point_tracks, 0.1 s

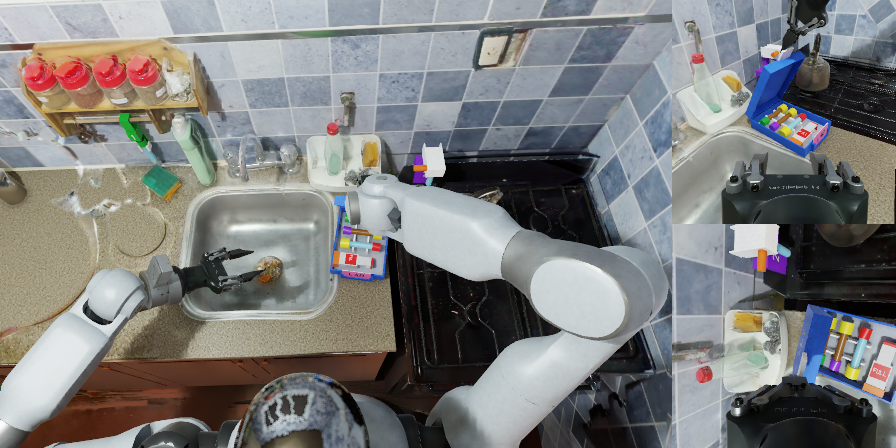R 63 -68 1042, -5 -11 99, 9 99 11, 0. L -185 86 1014, 76 -18 62, 49 78 -39, 52. Camera 1143, -2 -43 -90
0: (369.1, 197.4, 0.922)
1: (362.4, 190.7, 1.041)
2: (363.1, 199.2, 1.043)
10: (204.9, 274.9, 0.939)
11: (261.5, 274.7, 1.000)
12: (248.2, 249.2, 1.028)

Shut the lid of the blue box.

0: (367.9, 215.9, 0.921)
1: (361.6, 207.2, 1.039)
2: (362.4, 215.7, 1.041)
10: (204.8, 274.9, 0.939)
11: (261.5, 274.7, 1.000)
12: (248.1, 249.2, 1.028)
